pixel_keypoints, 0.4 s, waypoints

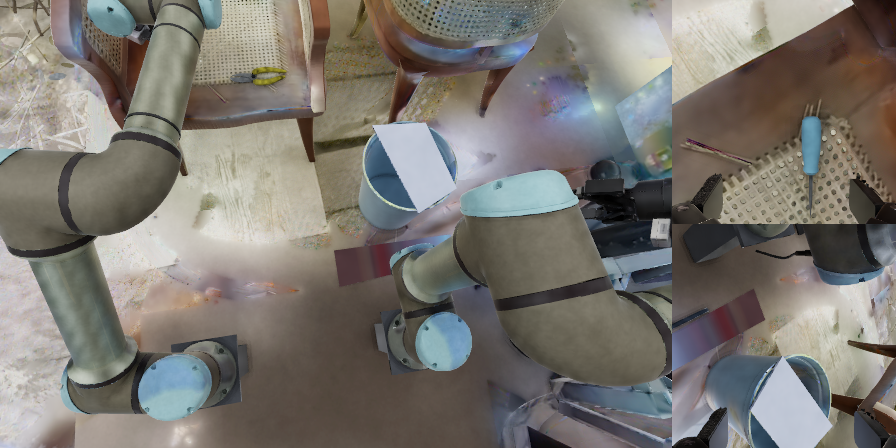R 494 -40 763, -67 3 74, -69 -40 -60, 87. L -410 -436 936, -6 26 96, -90 -42 6, 88. Camera 1332, 7 -27 -96

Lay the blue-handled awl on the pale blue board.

R808471487741493492725458487 L323183502324228501360252501
